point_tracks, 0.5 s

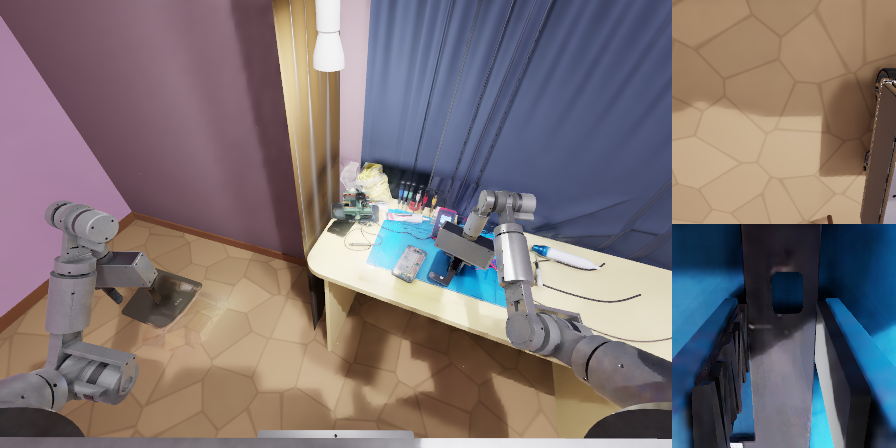R 392 151 968, 0 71 71, 80 42 -43, 21. L -532 200 779, 1 73 68, 100 0 -1, 96. Base. Camera 803, 0 -71 -71
0: (464.9, 245.8, 0.884)
1: (447.7, 266.4, 0.977)
2: (459.7, 272.4, 0.960)
10: (113.4, 270.9, 0.697)
11: (158.8, 298.7, 0.778)
12: (115.9, 298.6, 0.780)
base: (0.000, 0.000, 0.000)

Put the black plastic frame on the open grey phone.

0: (462.0, 244.0, 0.888)
1: (446.1, 265.1, 0.980)
2: (456.2, 270.2, 0.965)
10: (113.3, 270.9, 0.697)
11: (158.7, 298.7, 0.778)
12: (115.9, 298.6, 0.780)
base: (0.000, 0.000, -0.001)
